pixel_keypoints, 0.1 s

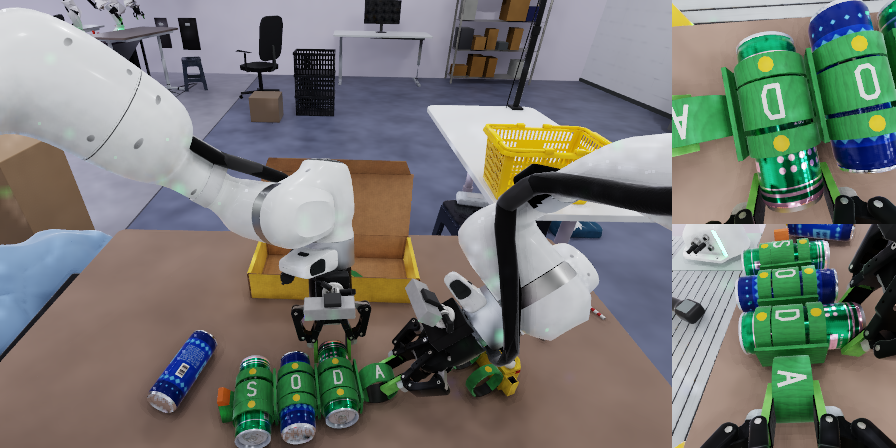R 85 255 626, -79 56 24, -13 -53 84, 35. L -7 235 682, 2 98 21, -100 4 -9, 54. Camera 595, 1 -84 -54

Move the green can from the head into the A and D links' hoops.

R612675500552736523549720477 L495604489487699492506697487
